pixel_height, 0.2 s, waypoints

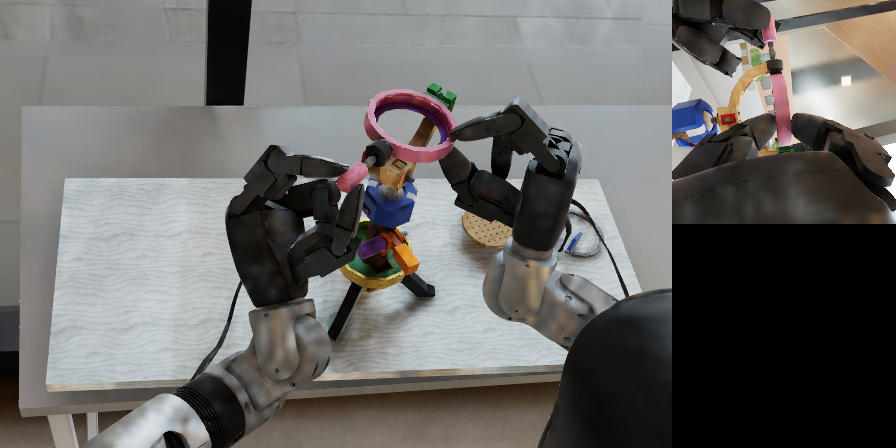R 162 493 492, -95 -17 27, 20 -97 12, 11, tips -18 90 121, -16 109 113, -53 60 56. L 77 485 430, 67 -72 20, -66 -45 61, 11, tips 1 73 125, 0 91 128, 42 40 58. Camera 780, 11 78 62, 99 -14 0

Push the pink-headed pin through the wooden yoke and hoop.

R451137287500500500489t500500500i500500500m500500500 L351177295500500500489i500500500
